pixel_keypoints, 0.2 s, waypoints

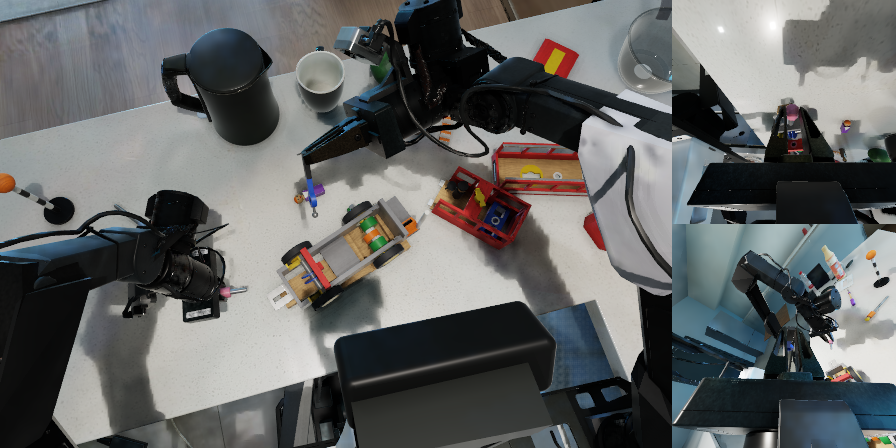R -22 -74 488, -88 47 -10, -28 -34 90, 9. L -183 110 720, 20 30 93, -15 -93 33, 15. Camera 816, 0 -27 -96

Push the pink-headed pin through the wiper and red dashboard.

R555355553468434568464426547 L365589486402597485403616492
